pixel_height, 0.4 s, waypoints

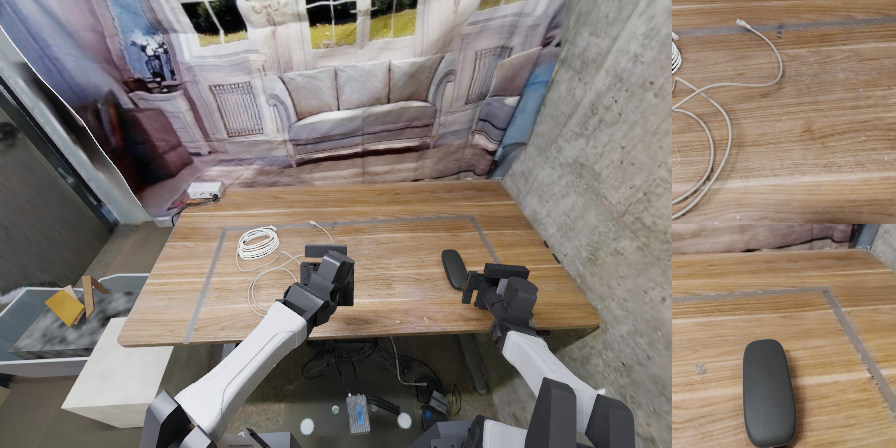R 403 729 444, 10 39 92, 99 0 -11, 74. L -29 647 386, 3 65 76, 100 0 -4, 74. Camera 841, -1 71 70, 100 2 0

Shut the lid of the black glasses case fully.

R479295116487497502499 L329293195500500500501
